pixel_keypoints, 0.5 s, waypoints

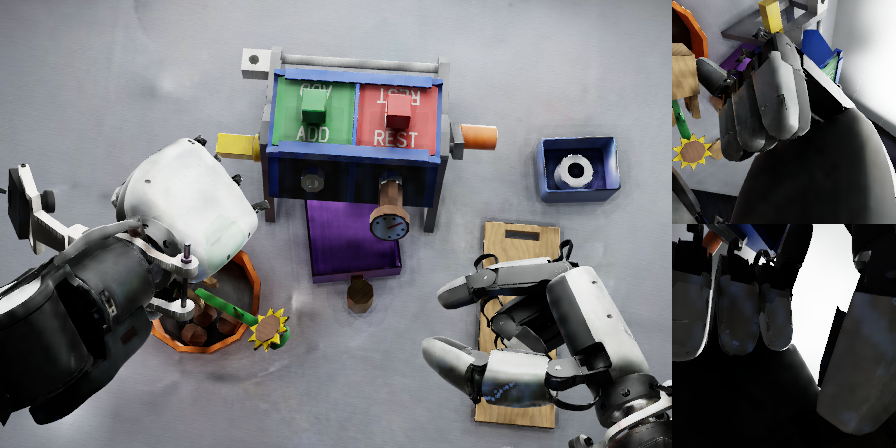R 85 75 712, -91 -41 -5, -29 72 -63, 32, tips 44 102 68, 46 45 74, 27 74 5, 40 74 -9, 51 73 -27. L -142 32 764, 10 56 82, 60 -70 40, 24, tips 36 -98 69, 35 -46 70, 12 -75 5, 24 -76 -10, 38 -78 -26. Camera 890, 0 -27 -96

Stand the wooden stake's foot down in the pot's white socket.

R752723486611604487591716535t500501500i500500500r500500500 L285425500335542494319568507t500500500i500501500
